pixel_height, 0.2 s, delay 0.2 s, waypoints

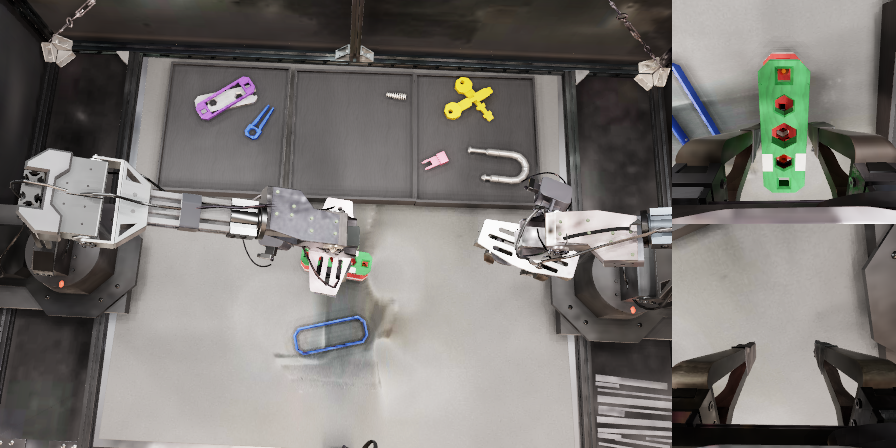R 287 959 163, 0 100 -1, 93 0 -36, 49. L 3 974 174, 2 100 2, 17 -2 98, 38. Camera 1061, 0 97 23, 100 0 0

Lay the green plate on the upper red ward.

R507263102499500500501 L335260072500500501462
